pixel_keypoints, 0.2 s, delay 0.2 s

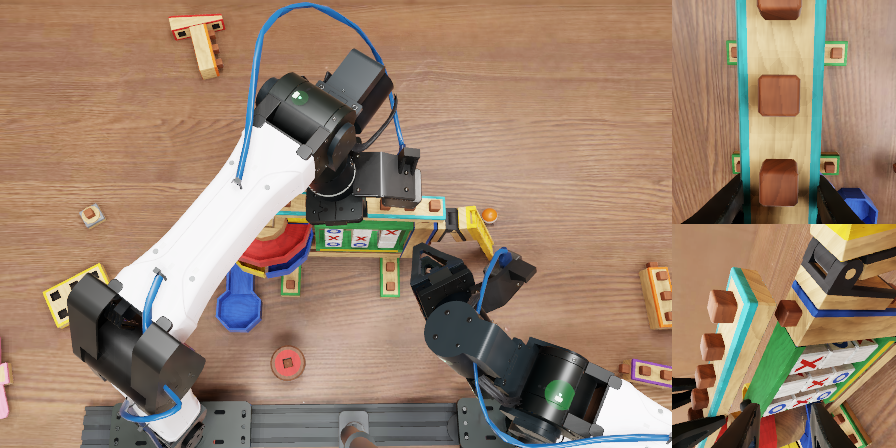R 112 44 723, -31 -61 73, 33 65 69, 25. L 16 -25 732, 21 31 93, -1 95 -31, 31. Camera 910, 2 -31 -95

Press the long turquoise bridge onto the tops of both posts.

R631655500583532498591567502 L490423518510489522509466509
